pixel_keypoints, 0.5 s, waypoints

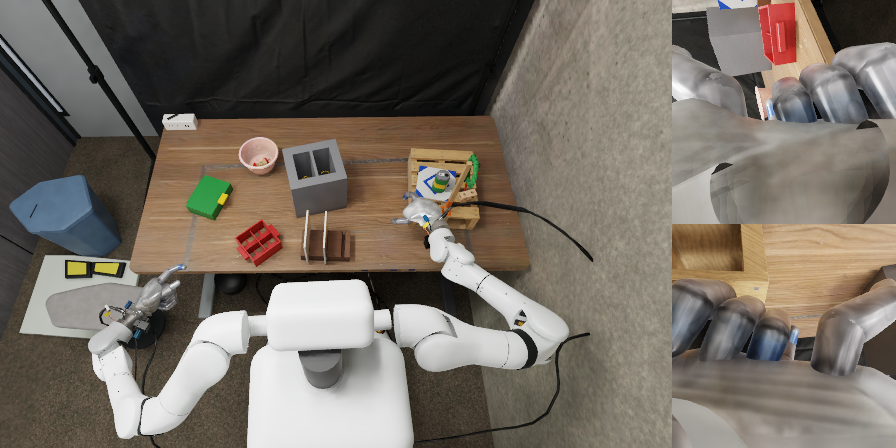R 232 -41 1403, -54 18 82, -50 72 -48, 89, tips -57 -121 217, -66 -230 218, -19 -163 137, 1 -167 131, 22 -172 125. L -498 180 1289, 96 -28 6, -16 -35 92, 90, tips -54 116 214, -57 224 215, -11 152 136, 10 155 132, 31 158 127. Camera 1350, -1 -46 -89

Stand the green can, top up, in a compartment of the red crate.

R582433506571444508562475511t501498501i501502501r500500500 L311599500350570503344596496i500500500
